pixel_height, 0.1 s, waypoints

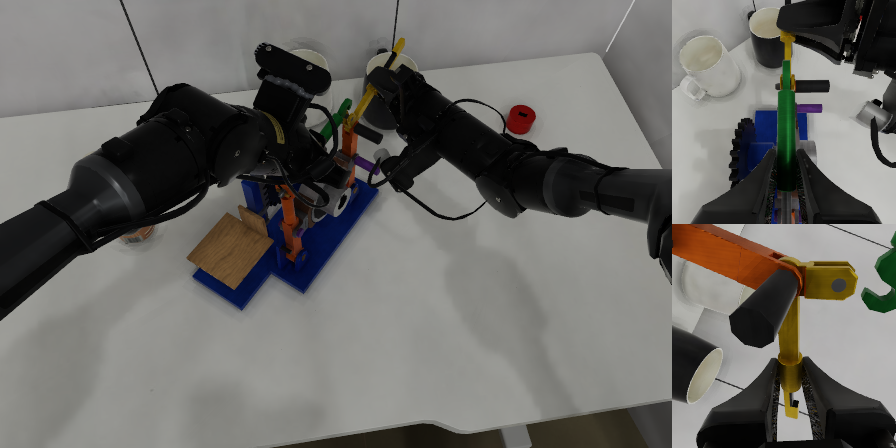R 57 498 500, -60 15 79, -39 -91 -12, 16. L -28 484 379, 32 78 53, 84 2 -54, 14. Camera 687, 0 86 50, 100 0 0

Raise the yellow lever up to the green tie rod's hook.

R380081196509500495484 L311151204500500500486
